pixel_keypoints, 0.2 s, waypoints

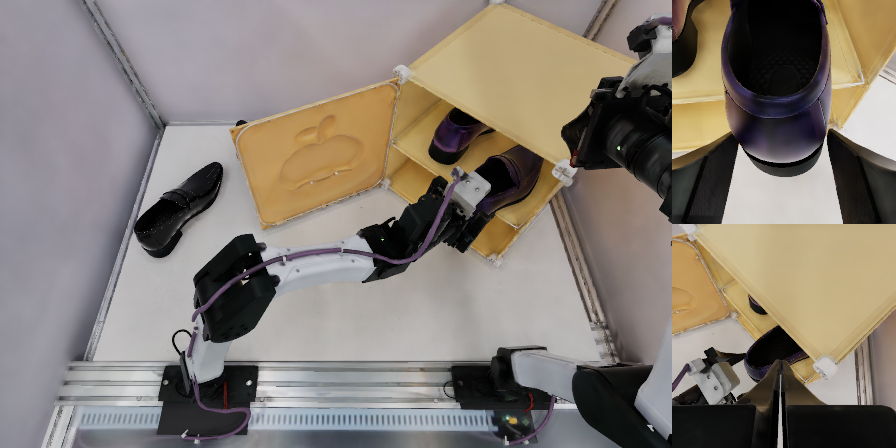R 313 -128 507, -5 -61 79, 100 -8 1, 0. L 257 -25 766, 75 -45 49, 64 66 -39, 70. Camera 859, -3 -51 -86

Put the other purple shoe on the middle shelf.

R792425500 L596497458649456447628433429
